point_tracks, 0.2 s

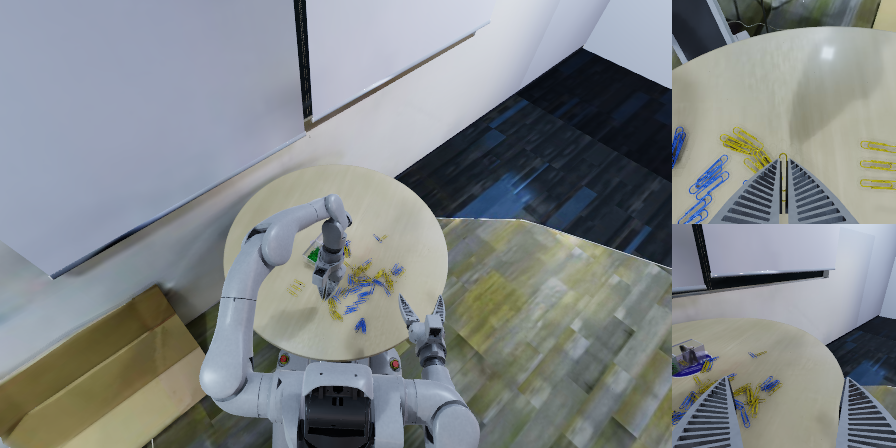R 273 239 1231, 3 -59 81, 100 4 -1, 119. L -39 257 1356, -12 76 64, -89 -37 27, 5. Camera 1317, 0 -56 -83
0: (426.0, 327.6, 1.134)
1: (398.6, 296.8, 1.232)
2: (441.5, 298.5, 1.230)
10: (328.8, 273.4, 1.279)
11: (322.2, 294.5, 1.359)
12: (328.3, 297.4, 1.352)

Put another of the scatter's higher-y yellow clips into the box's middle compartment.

10: (329.0, 263.2, 1.291)
11: (324.2, 285.7, 1.370)
12: (330.9, 287.5, 1.365)
